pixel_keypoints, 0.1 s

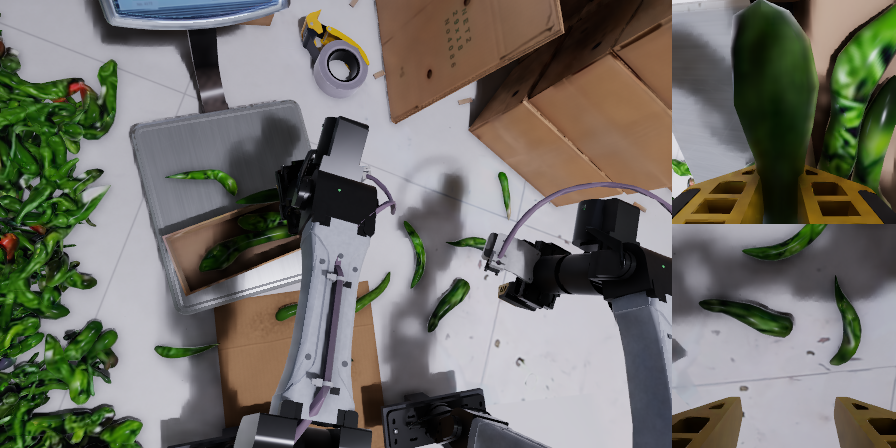R 301 89 717, -26 13 96, 39 -89 22, 45. L -74 -51 669, -37 -13 92, 13 97 19, 13. Camera 851, 25 -11 -96

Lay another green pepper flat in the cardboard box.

R727575500667604499679549501 L485483483460480483457454482
